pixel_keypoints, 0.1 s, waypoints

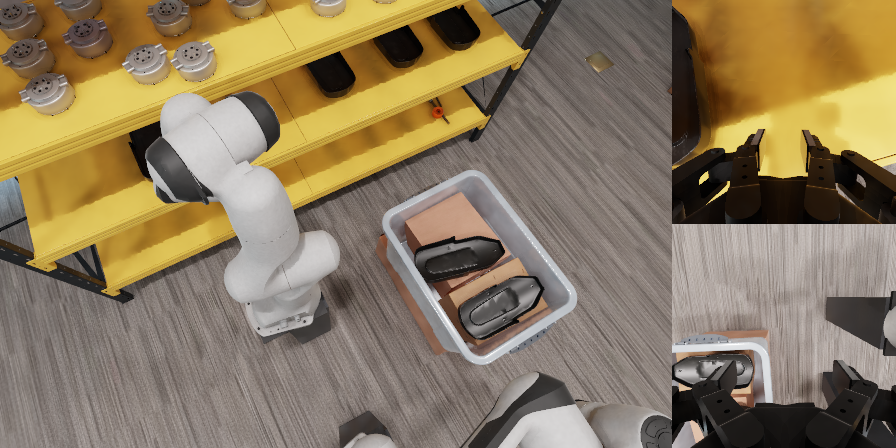R 404 394 774, 1 38 92, -90 41 -16, 85. L -384 -227 1230, -23 -14 96, 97 -10 21, 32. Camera 1167, 0 -37 -93

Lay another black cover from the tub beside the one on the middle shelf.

L394390502403394502390394504
